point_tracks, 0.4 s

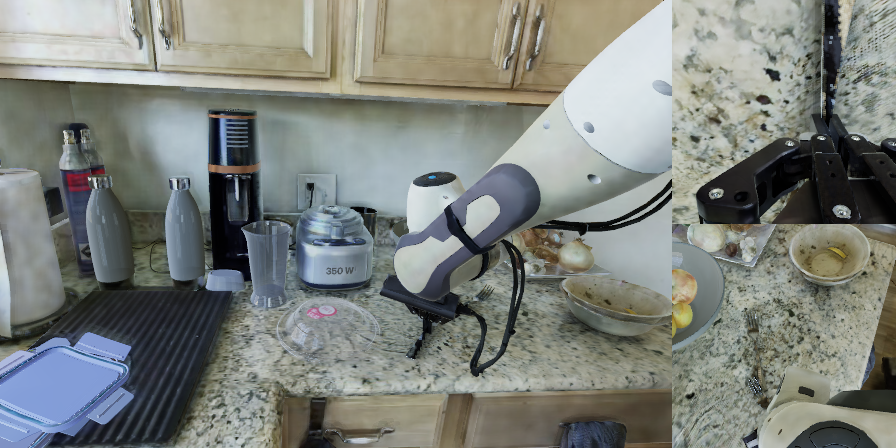R 196 215 751, 11 84 53, -83 -21 51, 8. Camera 451, 4 -95 -32
0: (430.3, 282.7, 0.688)
1: (435.1, 328.0, 0.744)
2: (422.4, 323.2, 0.758)

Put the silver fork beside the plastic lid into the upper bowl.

0: (432.9, 265.7, 0.673)
1: (435.7, 312.7, 0.731)
2: (426.4, 309.4, 0.742)
